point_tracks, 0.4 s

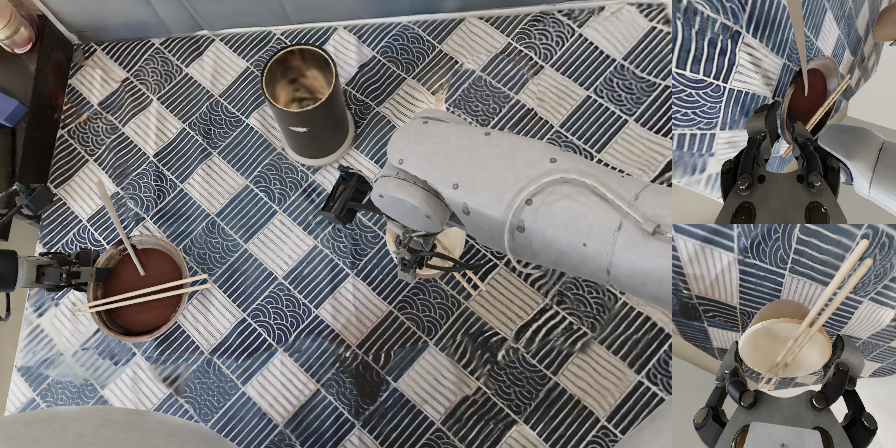R 119 21 797, 12 30 95, 44 -87 22, 114. L -343 71 862, 76 7 64, 64 4 -76, 8. Camera 867, -14 -29 -95
0: (426.7, 211.3, 0.683)
1: (403.9, 284.1, 0.783)
2: (444.7, 196.8, 0.812)
10: (7.9, 271.1, 0.784)
11: (103.4, 273.7, 0.851)
12: (96.8, 271.7, 0.873)

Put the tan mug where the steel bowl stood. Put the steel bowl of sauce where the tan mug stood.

0: (500.3, 154.0, 0.697)
1: (473.1, 222.2, 0.800)
2: (504.2, 156.8, 0.821)
10: (-16.9, 314.2, 0.782)
11: (79.5, 308.4, 0.855)
12: (74.7, 307.5, 0.870)
